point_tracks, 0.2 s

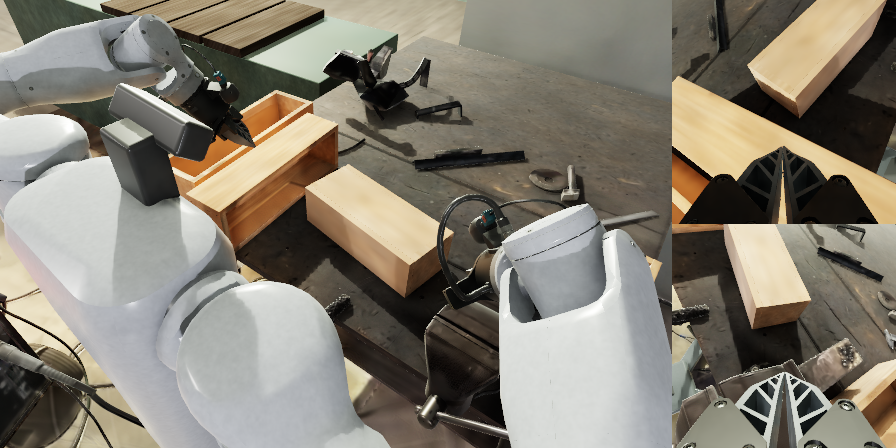R 199 71 629, 3 12 99, 90 -44 3, 0. L -175 -158 918, 60 52 61, -10 81 -58, 0. Camera 706, 0 -73 -68
0: (511.4, 274.8, 0.510)
1: (474.0, 278.7, 0.629)
2: (487.0, 272.4, 0.629)
10: (202.6, 104.9, 0.845)
11: (248.0, 148.9, 0.913)
12: (250.1, 141.8, 0.924)

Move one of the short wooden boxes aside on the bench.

0: (503.7, 265.9, 0.524)
1: (467.4, 274.0, 0.642)
2: (479.6, 267.1, 0.644)
10: (210.2, 105.2, 0.848)
11: (254.0, 149.9, 0.915)
12: (256.4, 142.9, 0.926)
